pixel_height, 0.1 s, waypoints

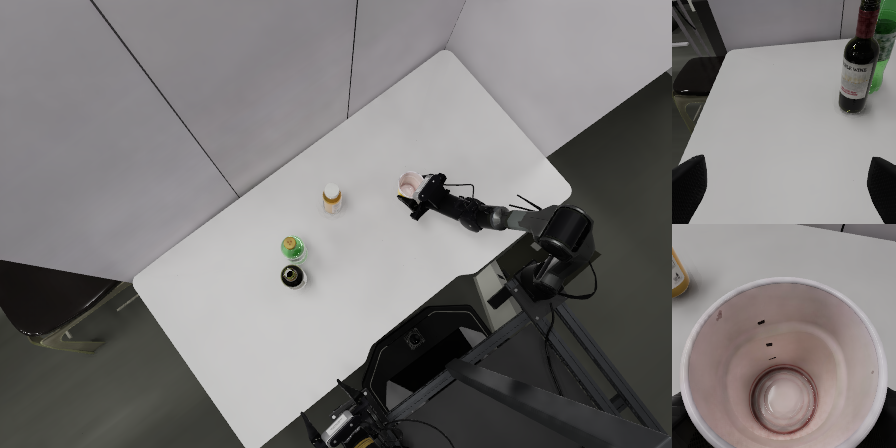R 207 1309 339, -66 59 47, 58 0 82, 63. L -26 1144 -198, -62 51 60, 75 15 64, 99. Camera 1397, 0 98 18, 100 0 0

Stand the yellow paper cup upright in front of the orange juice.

R400204086500495499498
